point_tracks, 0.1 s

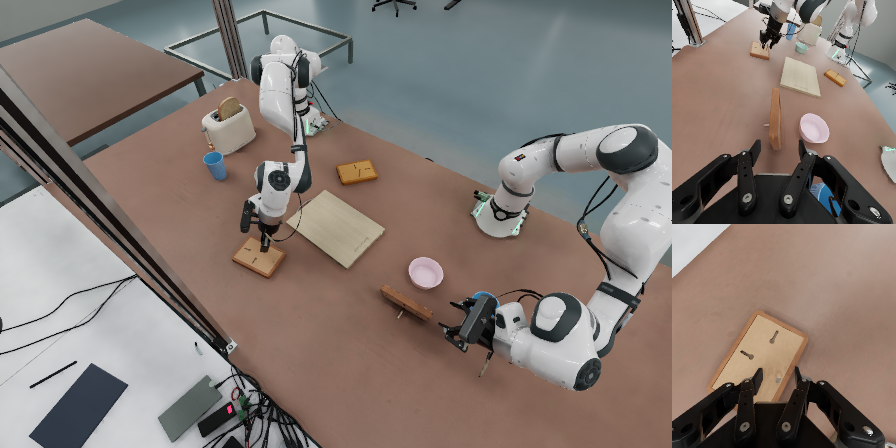R -273 76 1218, -30 59 75, -3 -79 61, 55. L 317 257 911, -44 -7 90, 57 -80 21, 65. Camera 1056, -1 -60 -80
0: (268.6, 225.6, 1.128)
1: (263.0, 252.6, 1.195)
2: (265.1, 236.0, 1.241)
10: (483.7, 330.5, 0.803)
11: (455.0, 302.1, 0.920)
12: (440.2, 327.8, 0.902)

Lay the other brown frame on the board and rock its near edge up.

0: (268.5, 225.1, 1.127)
1: (262.9, 251.4, 1.196)
2: (264.8, 235.8, 1.238)
10: (483.5, 331.0, 0.803)
11: (454.7, 302.7, 0.920)
12: (440.0, 328.5, 0.901)
